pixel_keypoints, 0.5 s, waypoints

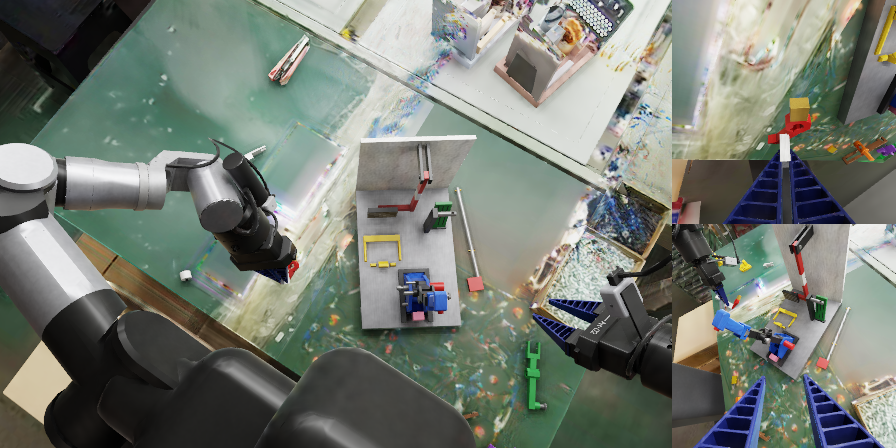R 322 131 821, -61 -29 74, 75 -50 43, 40. L -103 106 1042, 32 52 79, 94 -11 -31, 9. Camera 1130, 0 -28 -96

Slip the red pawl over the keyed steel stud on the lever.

R788681499696647498721611501 L423541487468573483461569486
